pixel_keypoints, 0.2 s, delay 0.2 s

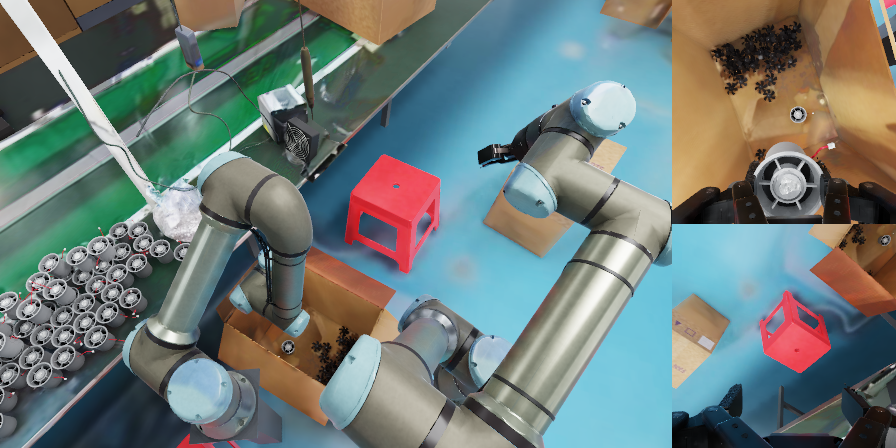R 361 -135 828, 0 6 100, -100 8 -1, 88. L -178 261 1351, 1 54 84, -76 55 -35, 51. Camera 1779, -1 -54 -84

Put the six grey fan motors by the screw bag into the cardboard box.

L449611578447637575459623570
